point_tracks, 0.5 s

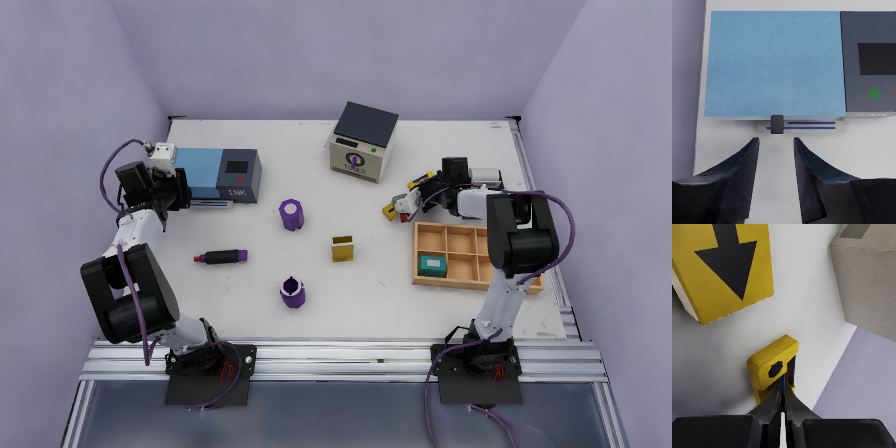R 254 -116 1116, -36 -19 91, -38 -86 -33, 4. L -396 -82 1004, 1 -45 89, 100 2 -1, 35. Camera 957, -1 -47 -88
0: (452.3, 187.7, 1.007)
1: (426.9, 187.0, 1.120)
2: (424.3, 179.3, 1.112)
10: (161.5, 211.8, 0.896)
11: (191.6, 192.1, 1.003)
12: (170.0, 191.7, 1.004)

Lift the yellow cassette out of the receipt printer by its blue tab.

0: (453.6, 196.3, 1.018)
1: (428.5, 196.8, 1.134)
2: (425.0, 184.2, 1.121)
10: (161.5, 211.8, 0.896)
11: (191.7, 192.1, 1.003)
12: (169.9, 191.7, 1.004)
